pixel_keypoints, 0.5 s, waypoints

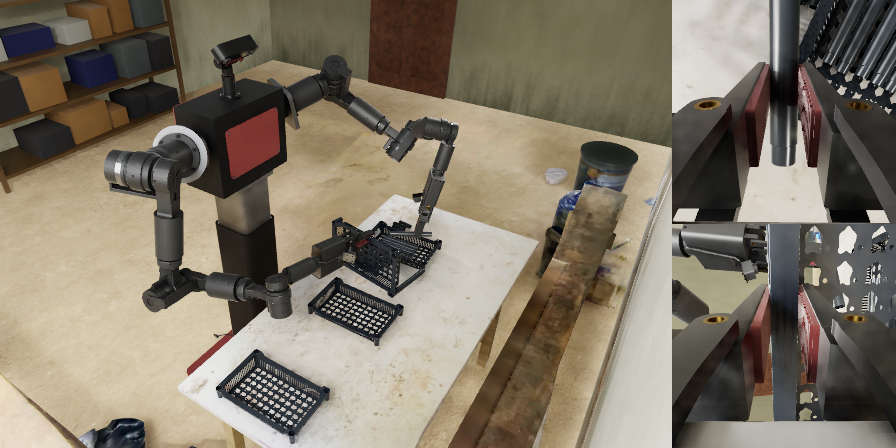R 98 39 1558, 70 -30 65, -8 87 49, 15. L 275 27 1743, -22 86 47, 12 -45 88, 17. Camera 1165, 0 -83 -56

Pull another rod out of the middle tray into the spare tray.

R505539500533515502532524498 L583489541573524547570530556
